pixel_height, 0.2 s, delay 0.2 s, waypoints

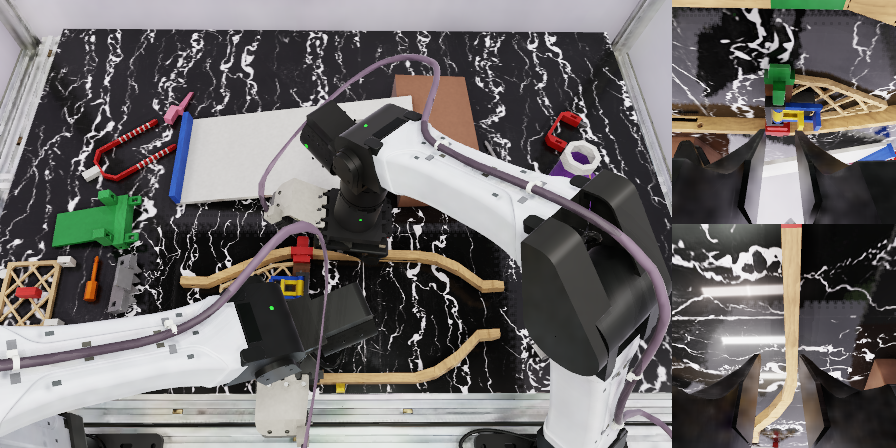R 58 668 296, -13 99 -5, 5 6 100, 30. L -48 660 195, 1 97 26, -100 2 -2, 23. Camera 724, 1 89 45, 100 -1 0

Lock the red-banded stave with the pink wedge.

R405241063502500545499 L272278100497461487501
